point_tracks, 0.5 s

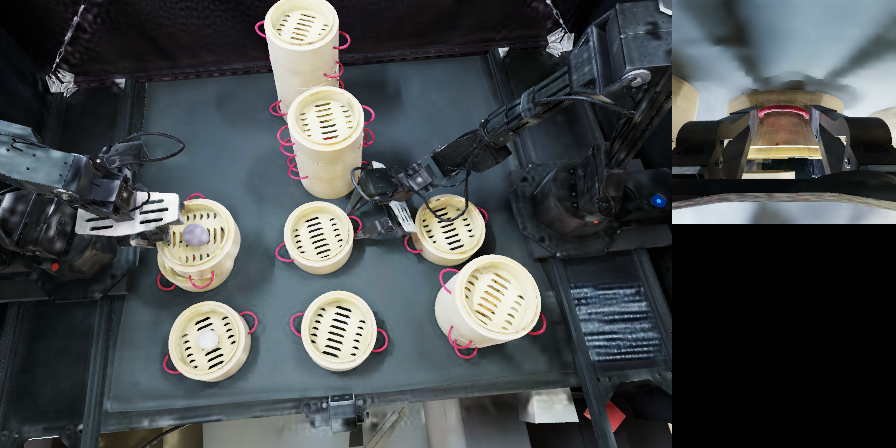R 35 0 806, -73 49 48, 35 87 -35, 41. L -296 28 692, 8 36 93, -99 14 3, 12. Camera 778, -2 -37 -93
0: (403.0, 191.5, 0.748)
1: (348.1, 210.6, 0.817)
2: (359.6, 237.6, 0.795)
10: (119.6, 213.2, 0.581)
11: (150.7, 242.0, 0.693)
12: (169.4, 239.3, 0.692)

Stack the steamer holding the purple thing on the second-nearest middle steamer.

0: (403.0, 191.4, 0.748)
1: (351.9, 219.4, 0.810)
2: (355.6, 228.2, 0.803)
10: (221.8, 201.2, 0.582)
11: (240.6, 231.8, 0.693)
12: (252.1, 228.8, 0.693)
